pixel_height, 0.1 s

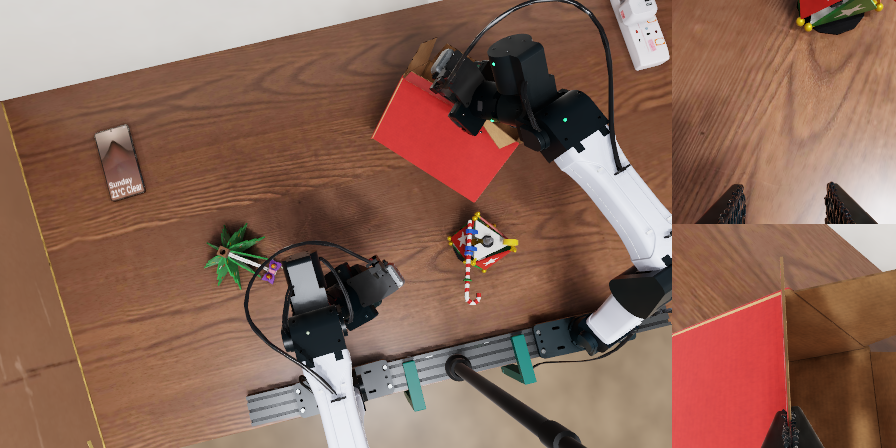R 187 786 330, -50 74 45, 52 -16 84, 3. L 66 863 7, 57 75 33, 52 -3 -85, 32. Camera 1043, 0 99 13, 100 0 0

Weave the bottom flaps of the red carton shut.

R439106283524483493497 L375278191504502500501
